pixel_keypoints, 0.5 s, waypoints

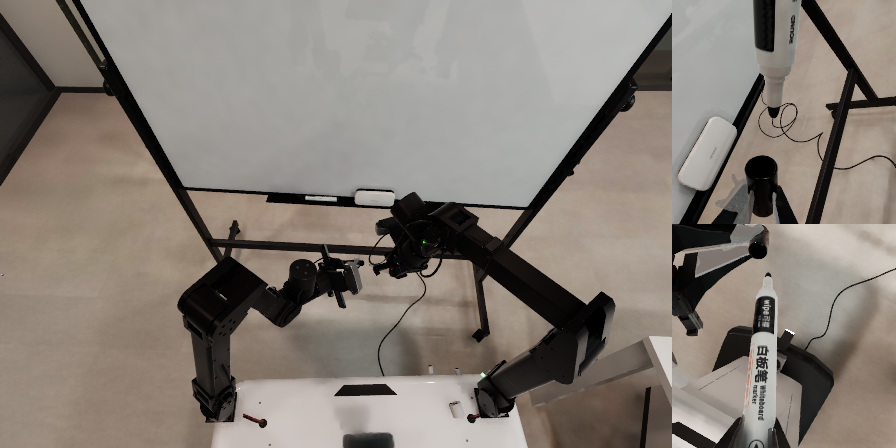R 135 109 819, -26 47 85, 89 -23 39, 14. L 50 107 952, 78 -32 54, 30 95 13, 15. Camera 919, -2 -57 -82

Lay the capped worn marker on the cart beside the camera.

R580539496553576497560572491 L483590493521568493519557495
